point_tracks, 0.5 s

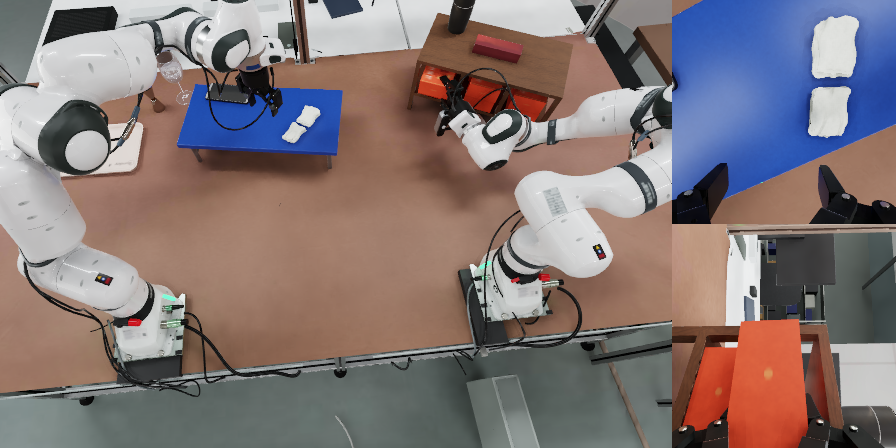R 357 -469 1287, -34 -84 41, -3 -43 -90, 50. L -216 -347 1150, 2 43 90, 86 45 -23, 76. Camera 1136, -2 -43 -90
0: (458.9, 110.6, 1.238)
1: (439.7, 92.5, 1.319)
2: (444.3, 76.8, 1.256)
10: (255.7, 77.5, 1.042)
11: (277.3, 114.6, 1.139)
12: (251.2, 102.6, 1.161)

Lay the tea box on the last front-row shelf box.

0: (458.5, 110.1, 1.241)
1: (440.7, 87.8, 1.304)
2: (442.9, 80.9, 1.277)
10: (255.8, 77.6, 1.041)
11: (277.4, 114.6, 1.139)
12: (251.2, 102.6, 1.161)
